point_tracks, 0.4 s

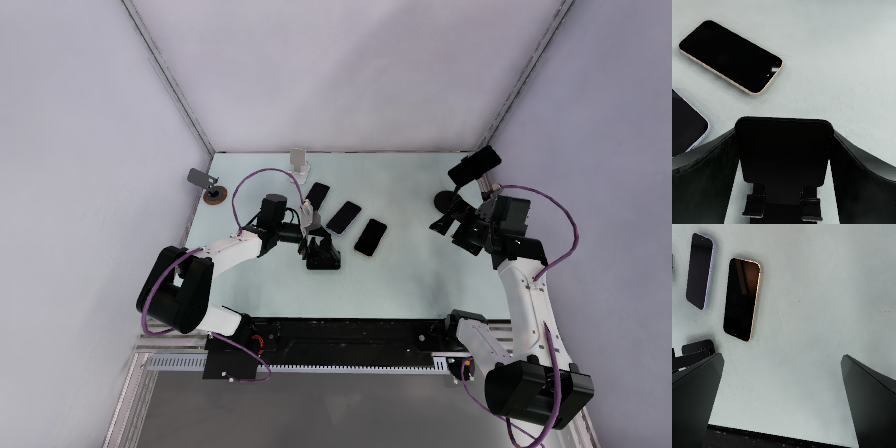R 309 25 761, -21 -25 95, 83 47 30, 86. L -26 61 820, 96 14 25, 3 82 -57, 64. Camera 856, -2 -51 -86
0: (474.4, 246.6, 0.647)
1: (431.4, 224.0, 0.745)
2: (458.0, 241.1, 0.777)
10: (287.9, 239.1, 0.791)
11: (327.5, 256.3, 0.796)
12: (327.2, 232.6, 0.844)

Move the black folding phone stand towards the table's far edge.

0: (474.4, 246.5, 0.647)
1: (431.4, 223.9, 0.745)
2: (458.1, 241.1, 0.777)
10: (287.7, 235.2, 0.777)
11: (328.0, 249.5, 0.786)
12: (328.2, 231.0, 0.820)
